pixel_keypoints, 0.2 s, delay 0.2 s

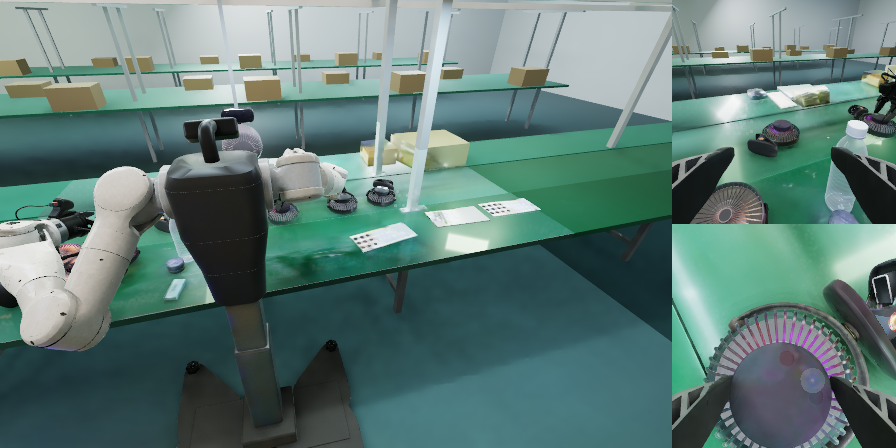R -255 -84 1497, -33 74 58, 23 -53 81, 77. L -742 -26 1000, 13 -30 94, 99 7 -11, 82. Camera 813, 1 -84 -55

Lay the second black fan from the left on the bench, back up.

R456442448447478462451469441
